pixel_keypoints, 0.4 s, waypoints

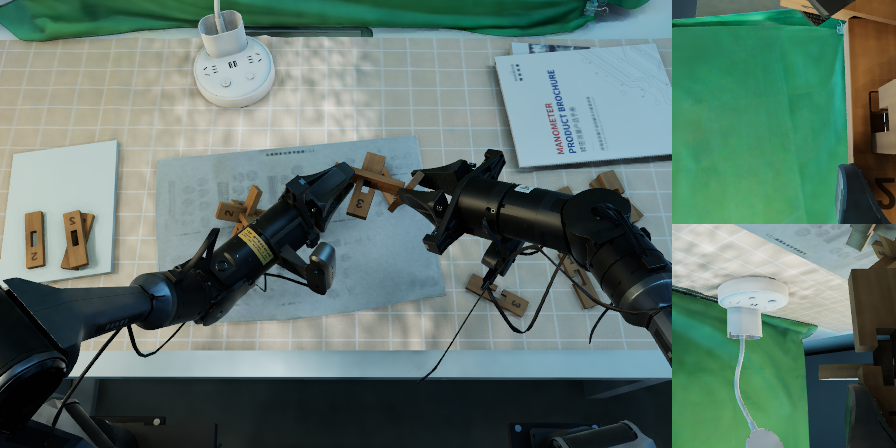R 97 -42 717, -70 -23 68, -59 73 -35, 25. L 8 -54 744, 73 -61 30, -2 42 91, 24. Camera 855, 0 -38 -92

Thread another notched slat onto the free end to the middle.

R671473497585435489577454501 L434525502506443488506431518
